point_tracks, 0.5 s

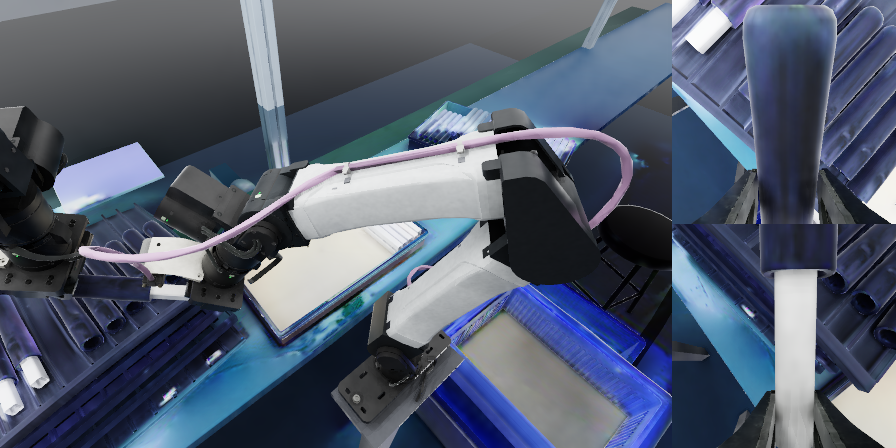R -201 102 539, -57 49 66, -6 -82 57, 18. L -358 77 486, -26 54 80, -7 -84 54, 30. Camera 755, 1 -68 -73
0: (231.4, 258.3, 0.460)
1: (198.5, 305.0, 0.528)
2: (202.4, 281.5, 0.549)
10: (30.6, 234.8, 0.390)
11: (73.8, 264.5, 0.499)
12: (61.2, 299.2, 0.472)

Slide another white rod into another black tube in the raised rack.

0: (216.4, 256.6, 0.454)
1: (183.2, 296.8, 0.526)
2: (185.6, 284.1, 0.537)
10: (38.0, 233.6, 0.390)
11: (79.0, 272.9, 0.492)
12: (74.0, 286.7, 0.482)
